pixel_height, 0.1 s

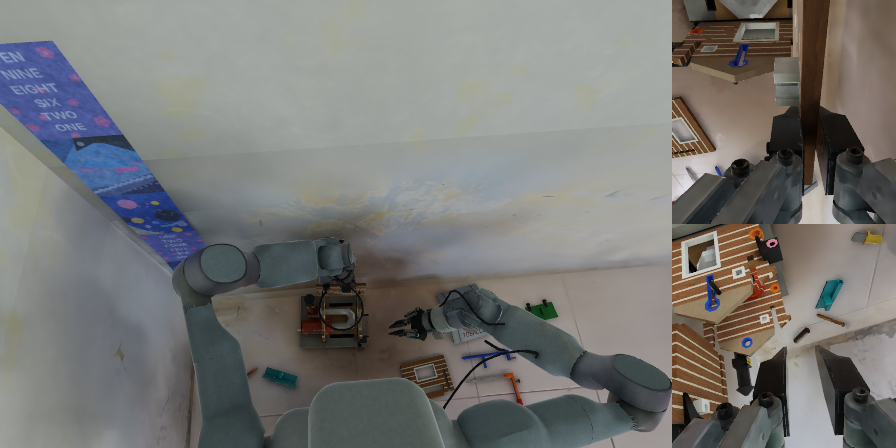R 157 1302 245, -71 70 -5, -10 -18 -98, 19. L 48 1324 387, 26 97 1, -2 -1 100, 8. Camera 1572, -1 91 41, 100 1 0

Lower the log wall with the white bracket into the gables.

R392330269500500500499 L355287244500500500492
